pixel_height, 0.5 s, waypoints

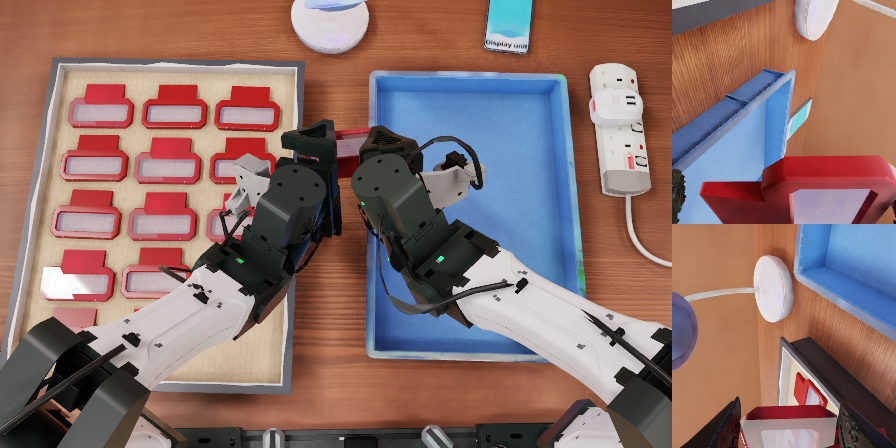R 45 735 329, -16 51 84, 5 86 -51, 45. L -16 758 325, 32 48 82, -4 -86 52, 91. Camera 888, -1 95 30, 100 1 0

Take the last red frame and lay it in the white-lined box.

R380152147499501497486 L329159131500500500501
